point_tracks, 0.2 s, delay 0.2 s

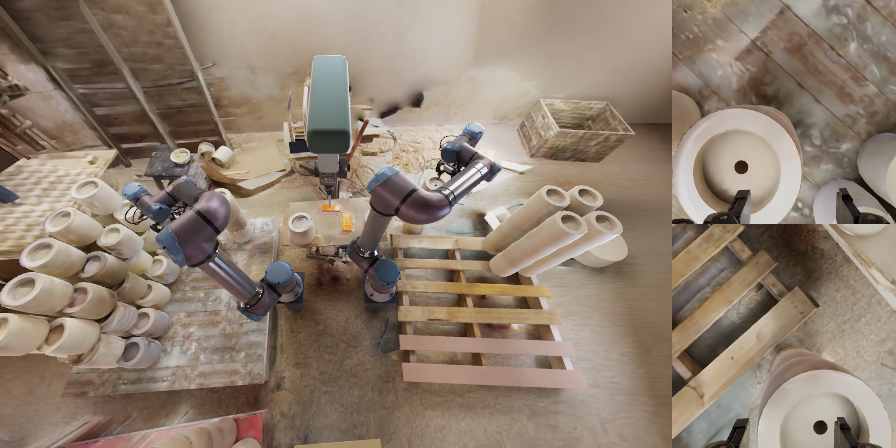R 553 -216 1236, -1 52 85, -71 -61 36, 61. L -817 25 1237, 0 51 86, -71 61 -37, 62. Camera 1403, 0 -52 -86
0: (454.2, 164.5, 1.134)
1: (451.2, 186.0, 1.222)
2: (437.4, 177.3, 1.251)
10: (161.6, 216.1, 1.134)
11: (168.3, 233.9, 1.222)
12: (183.5, 224.0, 1.252)

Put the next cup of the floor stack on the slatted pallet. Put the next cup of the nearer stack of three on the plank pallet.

0: (461.1, 163.2, 1.137)
1: (457.7, 184.8, 1.224)
2: (443.7, 176.1, 1.254)
10: (161.6, 216.1, 1.134)
11: (168.4, 233.8, 1.222)
12: (183.5, 224.1, 1.252)
